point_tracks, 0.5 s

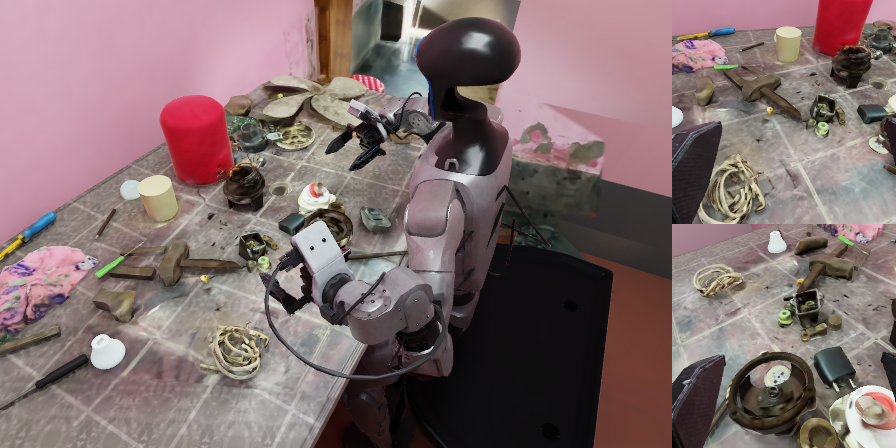R 10 -140 999, -76 62 -21, -57 -46 68, 82. L -69 53 678, -64 -32 70, 75 -49 45, 82. Camera 769, 0 -72 -69
0: (381.8, 126.7, 1.024)
1: (354.9, 167.9, 0.965)
2: (327.6, 150.4, 1.034)
10: (341.8, 295.5, 0.594)
11: (315.7, 242.2, 0.701)
12: (260.2, 279.0, 0.655)

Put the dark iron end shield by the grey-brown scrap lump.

0: (365.4, 147.8, 0.973)
1: (359.1, 206.9, 0.939)
2: (319.9, 189.8, 0.989)
